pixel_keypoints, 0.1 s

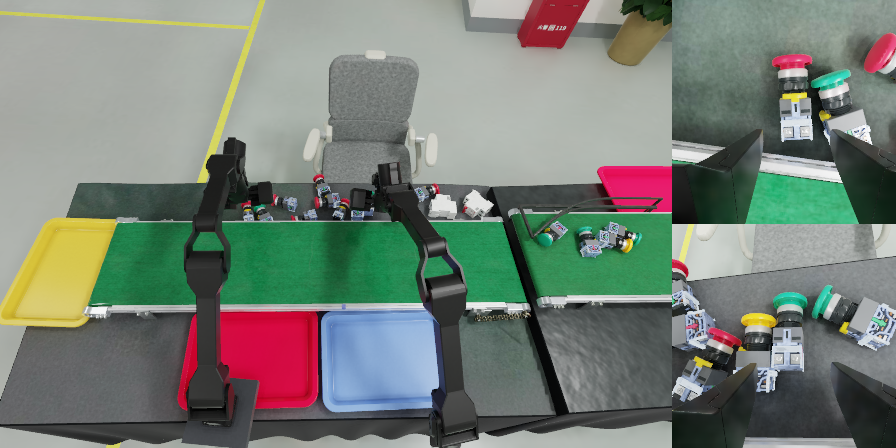R 120 -65 1121, -15 -7 99, 98 10 16, 45. L -274 -54 1102, -6 33 94, 99 -12 11, 42. Camera 1001, 2 -54 -84

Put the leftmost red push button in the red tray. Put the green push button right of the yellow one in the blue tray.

R547470527528468525545472523 L404453526423476523399480522
